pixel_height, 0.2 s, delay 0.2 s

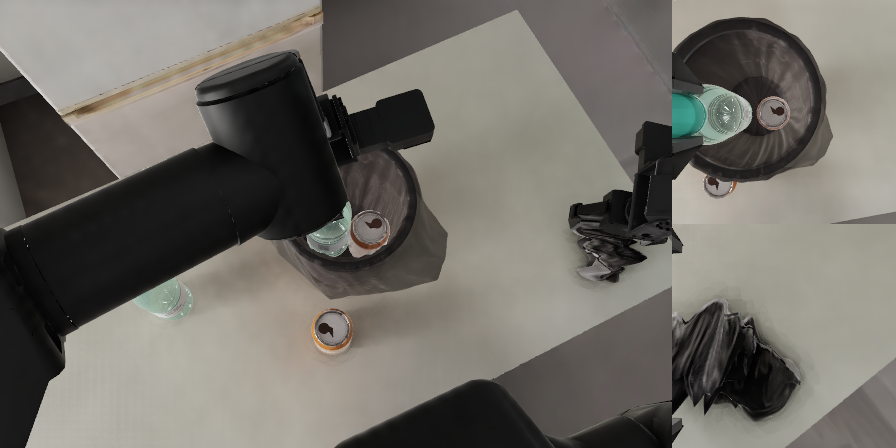R 443 982 263, 0 100 0, 97 0 -24, 106. L -11 700 233, 13 99 5, 29 1 -96, 32. Camera 1050, 0 96 27, 100 0 0

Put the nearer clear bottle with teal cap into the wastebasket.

L326204322499500500489
